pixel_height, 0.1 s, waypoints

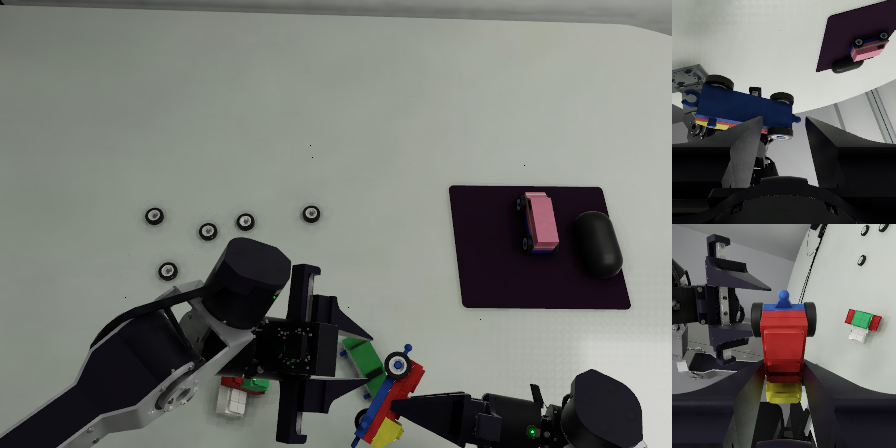R 75 673 134, -98 8 19, 13 96 25, 31. L 31 643 176, 77 63 9, 8 -23 97, 39. Camera 885, 1 89 46, 100 -1 0

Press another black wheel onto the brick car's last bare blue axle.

R402407210499499500486 L330318252504499495501
